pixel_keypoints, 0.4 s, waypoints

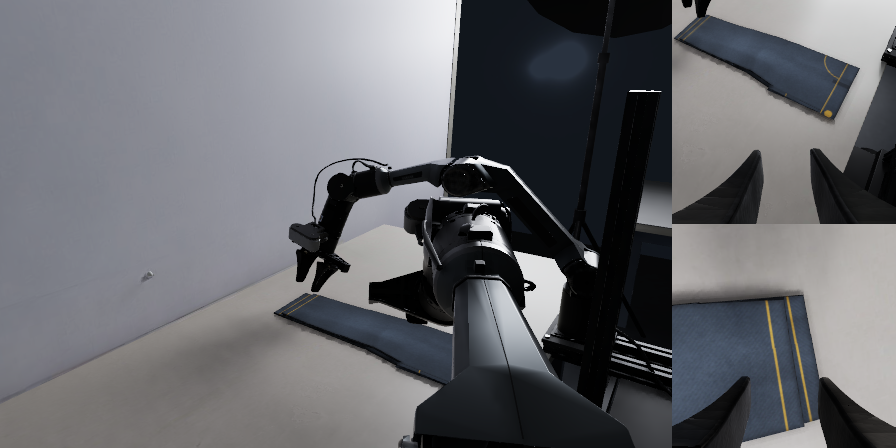R -61 127 1104, -36 92 14, -70 -37 61, 43. L 123 105 602, 8 39 92, 99 4 -10, 29. Camera 513, 0 -95 -30

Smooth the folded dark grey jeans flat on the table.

R487510498481594510458573505 L614587500624630500578627501
